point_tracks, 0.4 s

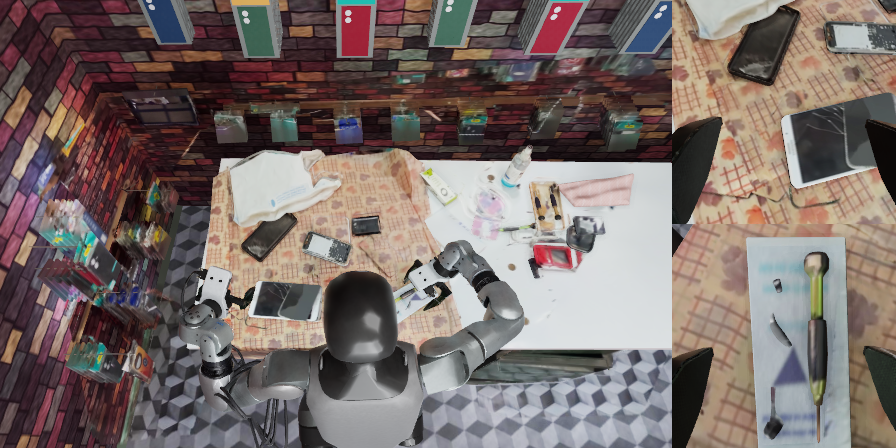R 211 183 1051, -46 67 58, -49 -74 47, 82. L -236 142 949, 28 -37 89, 94 29 -17, 82. Camera 1065, -2 -49 -87
0: (444.8, 265.9, 0.981)
1: (428.0, 310.1, 1.027)
2: (405.5, 278.3, 1.074)
10: (208.0, 312.6, 0.842)
11: (255.8, 291.0, 0.940)
12: (217.3, 277.3, 0.958)

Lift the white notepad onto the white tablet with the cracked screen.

0: (439.7, 266.7, 0.980)
1: (424.7, 310.2, 1.030)
2: (401.2, 278.7, 1.074)
10: (208.0, 312.5, 0.842)
11: (255.8, 291.0, 0.940)
12: (217.3, 277.3, 0.958)
